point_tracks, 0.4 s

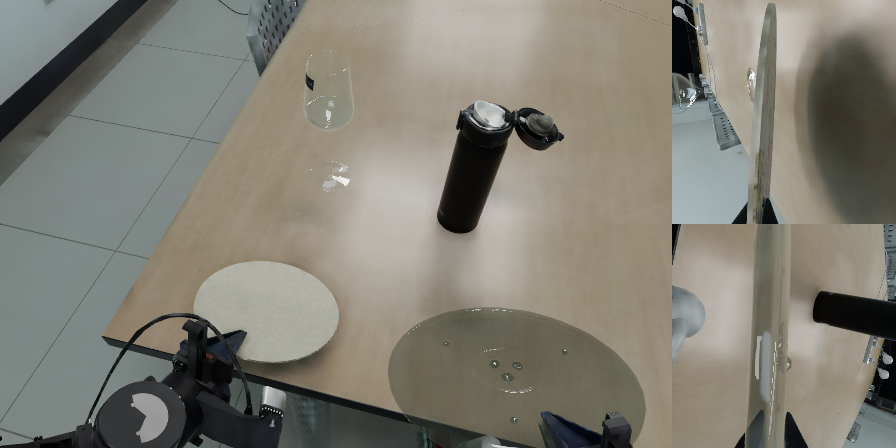R 209 196 455, -15 -37 92, -8 -92 -39, 8. L -113 132 538, 39 -42 82, -19 83 52, 4. Camera 593, 0 -62 -78
0: (646.0, 552.9, 0.345)
1: (551.4, 437.7, 0.460)
2: (554.2, 416.2, 0.450)
10: (164.1, 419.9, 0.440)
11: (235.8, 347.0, 0.544)
12: (237.6, 332.5, 0.532)

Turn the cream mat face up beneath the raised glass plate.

0: (646.0, 552.9, 0.345)
1: (551.7, 434.8, 0.459)
2: (553.7, 419.2, 0.451)
10: (124.2, 306.6, 0.440)
11: (214.3, 266.3, 0.541)
12: (216.8, 252.3, 0.532)
